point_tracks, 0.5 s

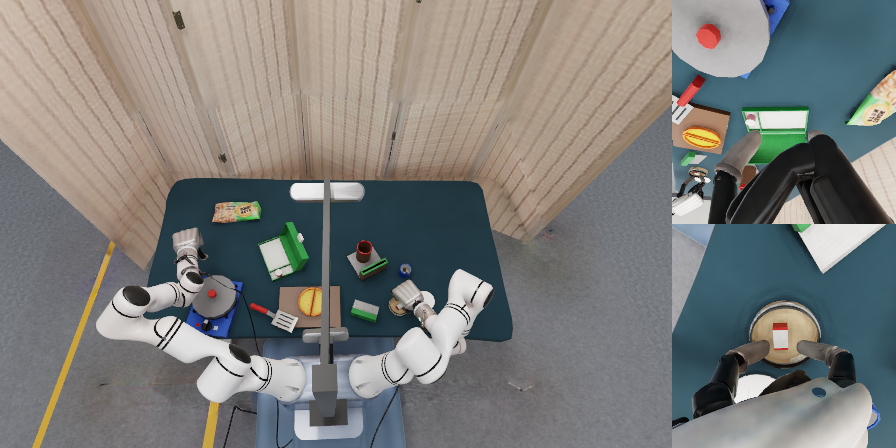R 242 297 1407, 2 46 89, -55 -74 40, 27, tips 14 94 121, 4 121 150, -8 78 94, -25 81 77, -43 76 77. L -457 90 1294, 41 29 86, -39 -80 45, 43, tips 22 91 124, 45 127 144, 34 76 79, 51 74 70, 61 80 51. Camera 1396, 1 -49 -87
0: (405.4, 293.9, 1.300)
1: (404.7, 308.7, 1.397)
2: (396.9, 298.3, 1.416)
3: (0.014, 0.094, 0.121)
4: (0.004, 0.121, 0.150)
5: (-0.008, 0.078, 0.094)
6: (-0.025, 0.081, 0.077)
7: (-0.043, 0.076, 0.077)
10: (175.9, 241.4, 1.190)
11: (201.0, 242.5, 1.308)
12: (205.2, 257.9, 1.280)
13: (0.022, 0.091, 0.124)
14: (0.045, 0.127, 0.144)
15: (0.034, 0.076, 0.079)
16: (0.051, 0.074, 0.070)
17: (0.061, 0.080, 0.051)

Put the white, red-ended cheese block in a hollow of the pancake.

0: (404.3, 295.6, 1.314)
1: (402.9, 309.6, 1.412)
2: (396.6, 301.1, 1.428)
3: (0.014, 0.095, 0.118)
4: (0.004, 0.118, 0.149)
10: (175.9, 241.4, 1.190)
11: (200.8, 241.7, 1.310)
12: (205.5, 258.7, 1.278)
